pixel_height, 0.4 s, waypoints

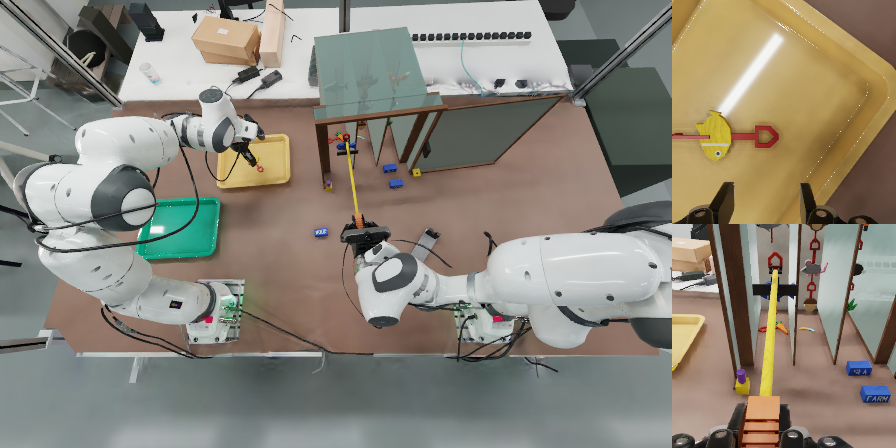R 60 782 277, -11 48 87, 99 1 12, 22. L -379 932 597, 0 100 2, 65 2 -76, 47. Camera 1051, -1 95 32, 100 2 0

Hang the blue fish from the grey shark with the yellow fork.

R356217269498497500478 L251161115498499499501
